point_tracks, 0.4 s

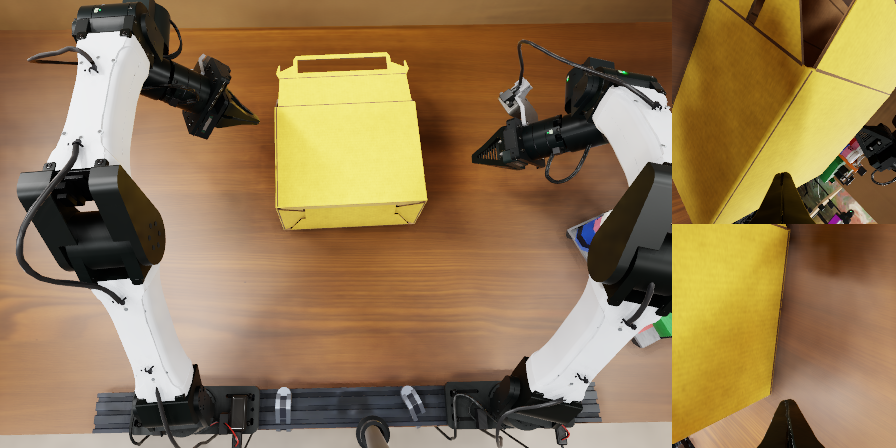R 246 -114 764, -69 15 71, 72 7 69, 0. L -135 -170 708, 71 19 68, 59 -69 -43, 0. Camera 791, 0 -31 -95
0: (550.6, 137.3, 0.679)
1: (475.7, 156.7, 0.757)
2: (481.5, 158.7, 0.770)
10: (180.1, 87.8, 0.627)
11: (254.6, 112.6, 0.704)
12: (248.2, 122.5, 0.713)

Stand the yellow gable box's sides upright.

0: (528.4, 127.1, 0.711)
1: (453.2, 141.1, 0.767)
2: (457.0, 147.1, 0.782)
10: (187.5, 111.3, 0.684)
11: (255.5, 131.4, 0.761)
12: (250.2, 141.3, 0.768)
